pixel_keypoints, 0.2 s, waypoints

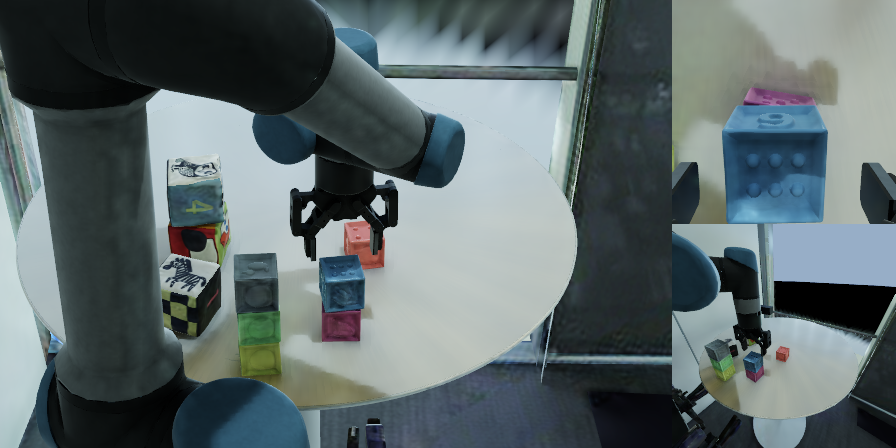R 10 33 1246, -1 82 57, 98 -9 15, 75. Camera 873, 0 -82 -57

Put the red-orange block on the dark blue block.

R508417499470536499544526500
